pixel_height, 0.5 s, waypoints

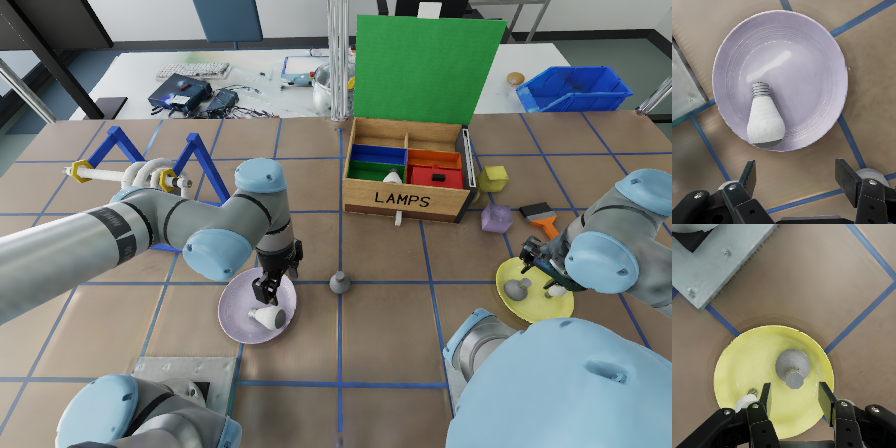R 446 643 274, 0 100 0, -70 0 71, 50. L -134 636 248, -2 97 -22, 45 21 87, 77. Camera 750, -2 83 55, 100 2 0

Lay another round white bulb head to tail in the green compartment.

R537277107500500500501 L270310097497488510499
